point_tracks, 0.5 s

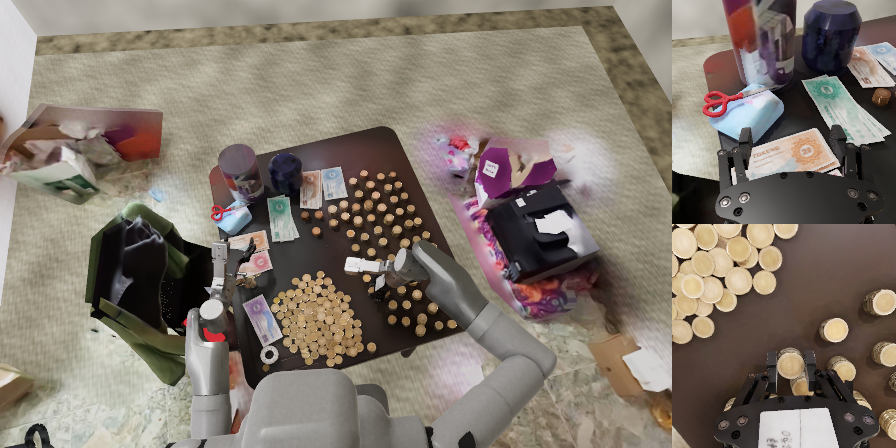R 109 194 1235, -33 38 86, 19 -87 46, 24. L -290 53 1251, 8 -74 67, 100 7 -5, 70. Camera 1238, -1 -47 -88
0: (391.1, 279.2, 1.131)
1: (371.9, 297.2, 1.225)
2: (374.2, 283.1, 1.245)
10: (228.3, 274.8, 1.171)
11: (253.4, 242.8, 1.249)
12: (223.7, 240.7, 1.253)

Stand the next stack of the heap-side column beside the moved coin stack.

0: (391.8, 304.2, 1.099)
1: (372.7, 319.3, 1.195)
2: (373.9, 308.6, 1.209)
